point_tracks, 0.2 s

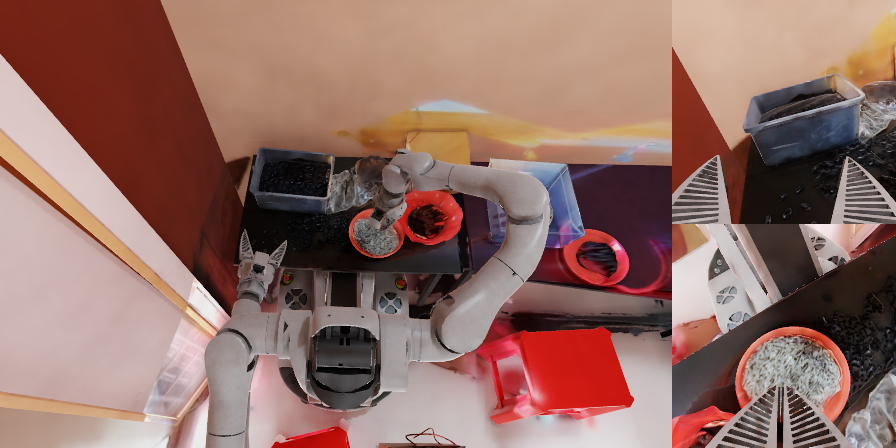R 153 7 1375, -4 45 89, -84 -50 22, 2. L -225 47 1306, 4 -65 76, 95 27 18, 119. Camera 1383, 0 -46 -89
0: (387.2, 208.7, 1.268)
1: (384.7, 227.9, 1.372)
2: (379.1, 224.6, 1.377)
10: (257.8, 266.6, 1.215)
11: (286.2, 244.6, 1.318)
12: (243.2, 233.1, 1.293)

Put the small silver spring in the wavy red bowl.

0: (408.7, 200.6, 1.337)
1: (403.2, 219.7, 1.441)
2: (399.9, 215.3, 1.449)
10: (257.8, 266.6, 1.215)
11: (286.1, 244.6, 1.318)
12: (243.2, 233.1, 1.293)
